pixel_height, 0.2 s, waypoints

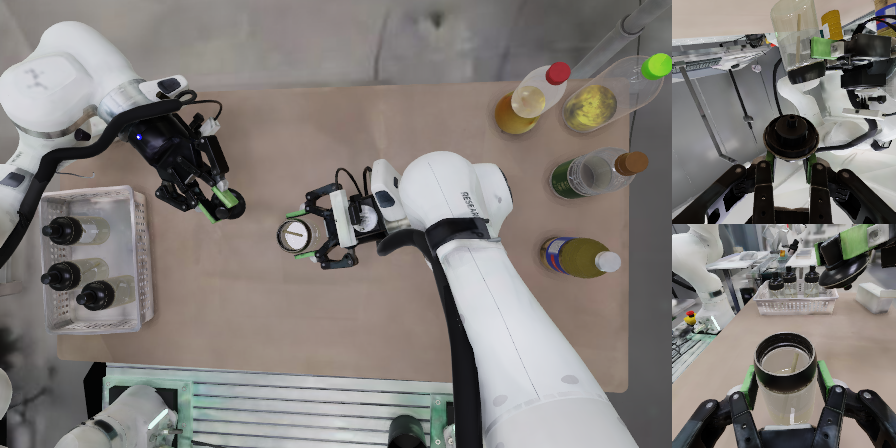R -167 712 -11, -95 24 -21, -22 0 98, 63. L -261 613 34, 65 14 -74, 74 -30 60, 27. Camera 852, -14 99 1, 99 14 0

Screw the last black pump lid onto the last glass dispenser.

R296236140500500500460 L249221247468486494473
